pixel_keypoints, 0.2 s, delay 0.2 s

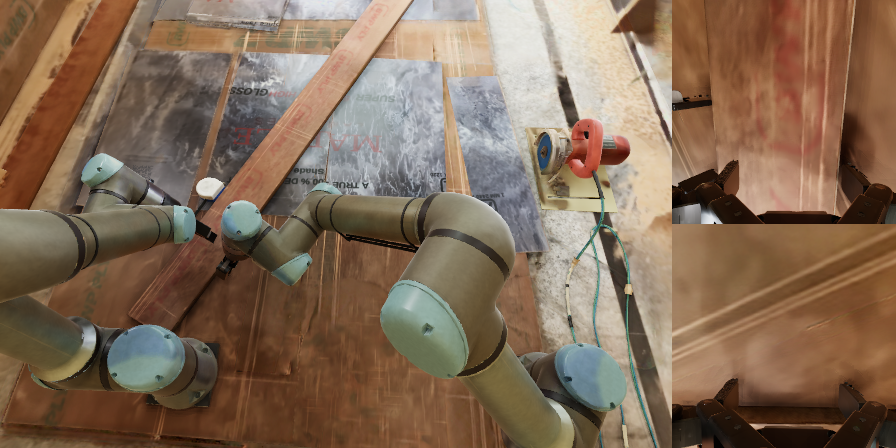R -258 87 1071, -26 31 91, -48 78 -40, 88. L -347 29 1081, 44 45 78, -80 -20 57, 88. Camera 992, -1 -47 -88

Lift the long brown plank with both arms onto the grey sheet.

R402530502412524502389574502 L336487501359512499383524503
